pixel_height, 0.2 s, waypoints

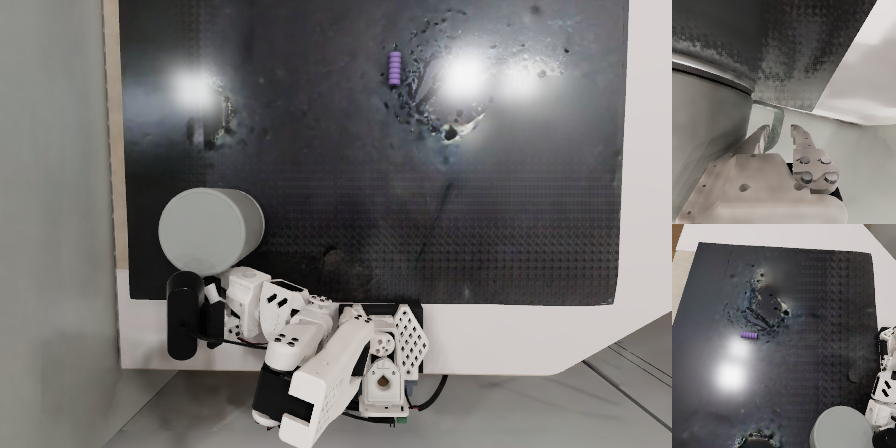R -184 509 -118, -87 45 21, -11 23 -97, 19. Camera 544, -6 100 -8, 100 6 0

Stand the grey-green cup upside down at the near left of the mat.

R215292046497501488501
